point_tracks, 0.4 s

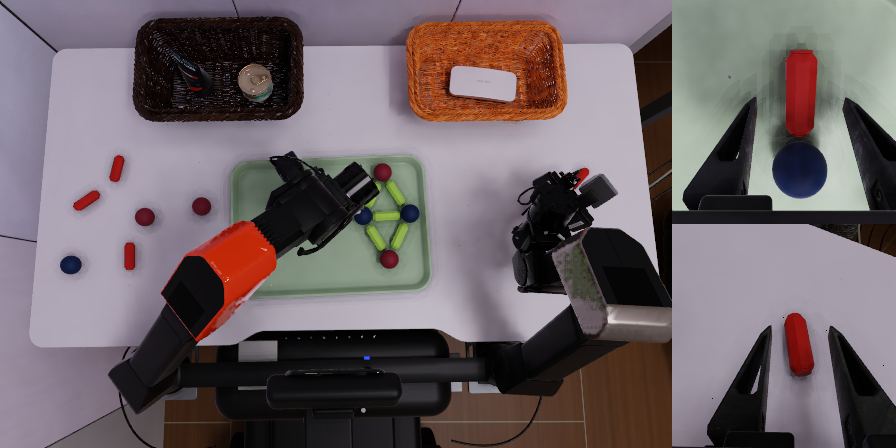R 461 -79 846, 73 -55 41, 62 79 -4, 35. L -49 -39 863, -17 -16 97, 85 -51 7, 54. Camera 874, 0 -15 -99
0: (547.8, 216.5, 0.798)
1: (572.8, 170.0, 0.847)
2: (591.6, 193.1, 0.845)
10: (318.8, 211.7, 0.746)
11: (326.7, 193.6, 0.866)
12: (293.6, 213.4, 0.860)

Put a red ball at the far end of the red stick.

0: (547.6, 216.4, 0.798)
1: (572.6, 169.7, 0.847)
2: (591.8, 193.3, 0.845)
10: (300.2, 211.4, 0.687)
11: (317.5, 186.3, 0.802)
12: (282.0, 208.1, 0.806)
